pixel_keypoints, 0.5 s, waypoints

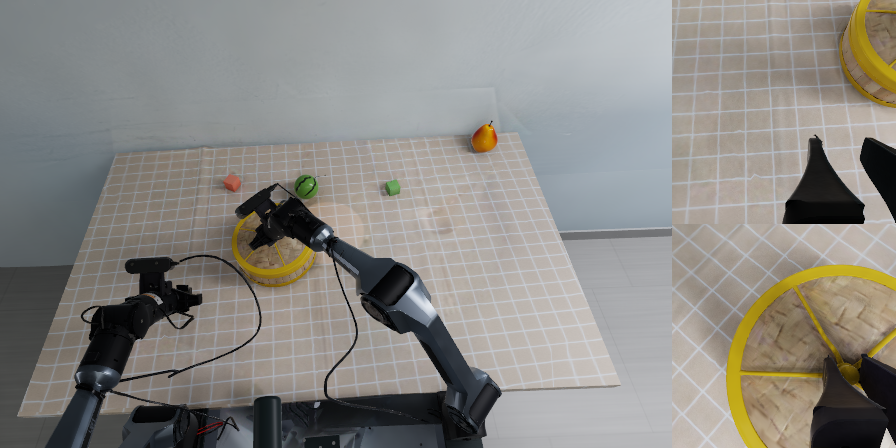R -171 21 969, -35 17 92, 69 -62 37, 23. L -340 149 821, 0 -2 100, 100 -4 0, 34. Camera 933, -2 -54 -84

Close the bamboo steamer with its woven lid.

R443501502424525497443501506 L318621500358602500331603500
